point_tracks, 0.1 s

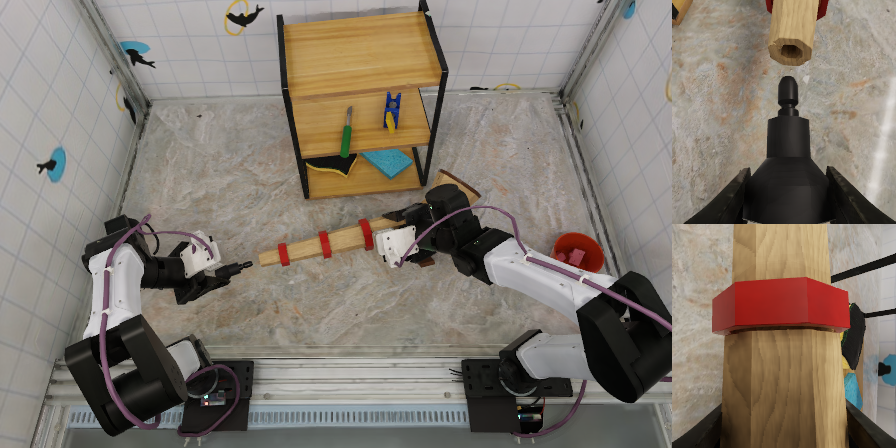R 110 9 943, -60 -11 79, -19 -94 -28, 54. L -227 98 914, 66 10 74, 36 83 -43, 40. Camera 951, -4 -49 -87
0: (435.6, 236.1, 0.848)
1: (393.0, 245.2, 0.954)
2: (387.3, 211.3, 0.933)
10: (164.0, 272.3, 0.825)
11: (224.9, 286.9, 0.901)
12: (217.3, 260.3, 0.927)

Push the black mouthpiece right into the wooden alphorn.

0: (435.6, 236.1, 0.848)
1: (392.6, 242.3, 0.952)
2: (387.8, 214.3, 0.935)
10: (164.6, 271.7, 0.825)
11: (225.1, 285.3, 0.902)
12: (218.3, 261.3, 0.925)
